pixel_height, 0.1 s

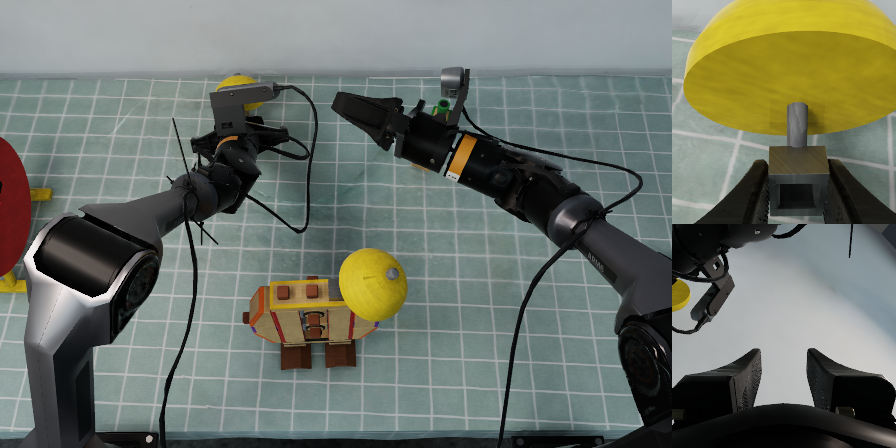R 13 570 398, -90 -3 44, -18 -89 -43, 36. L -150 800 527, -6 61 79, 99 -4 11, 22. Camera 852, 0 92 40, 100 0 0

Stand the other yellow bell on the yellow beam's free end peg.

R350104282500501501500 L227100104518498500478
